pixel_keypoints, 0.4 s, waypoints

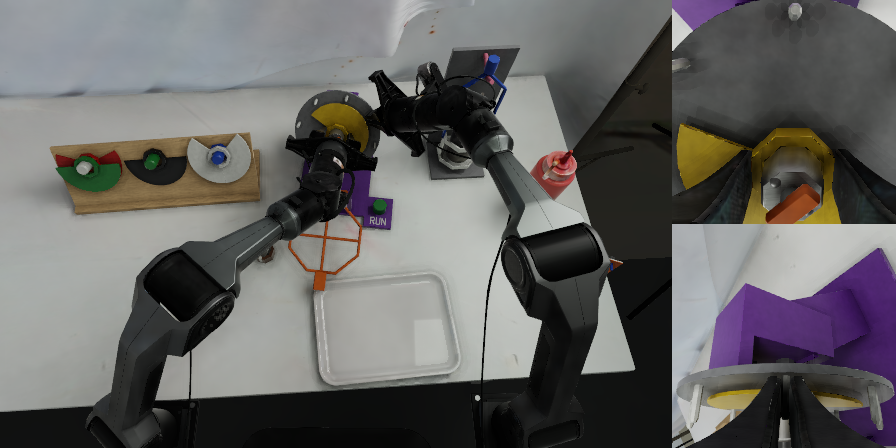R 72 -198 845, -52 -15 84, 52 73 45, 5. L 0 -165 875, 10 -56 82, -97 -24 -4, 42. Camera 871, -1 -42 -91

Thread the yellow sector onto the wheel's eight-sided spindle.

R580334498535334500539348497 L493413507479363505519378507
